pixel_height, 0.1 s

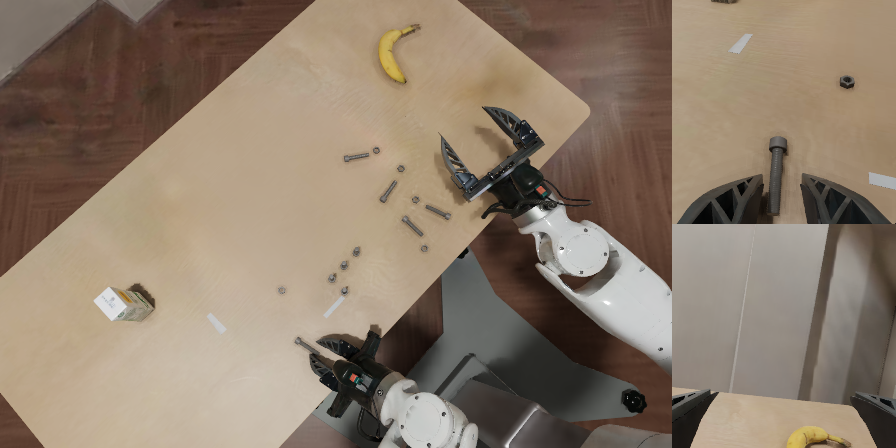R 206 710 323, -62 -11 78, 78 -16 60, 79. L -39 866 -32, -69 60 40, 49 -1 87, 21. Camera 892, -1 97 23, 100 1 0

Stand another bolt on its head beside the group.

L316352014499503500501
